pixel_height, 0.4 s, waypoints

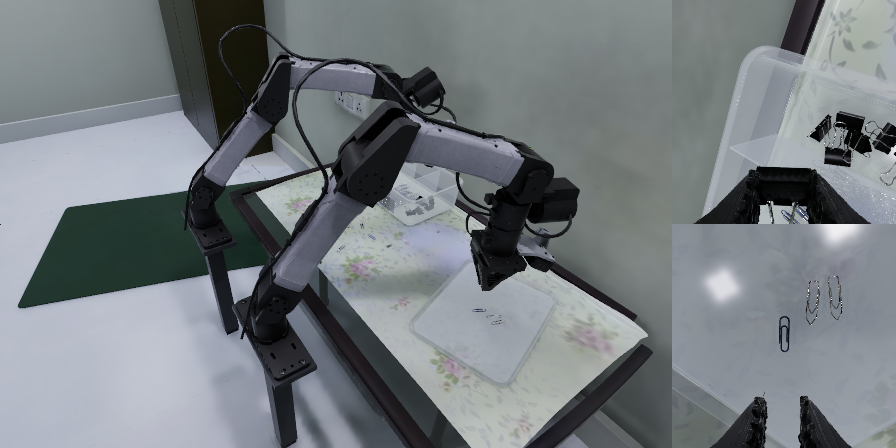R 287 545 553, -1 100 0, 6 0 -100, 17. L 243 482 930, 54 83 13, -55 46 -70, 24. Camera 631, 0 59 80, 100 0 0

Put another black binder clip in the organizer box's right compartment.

R486282086500500500501 L437181089499506506477
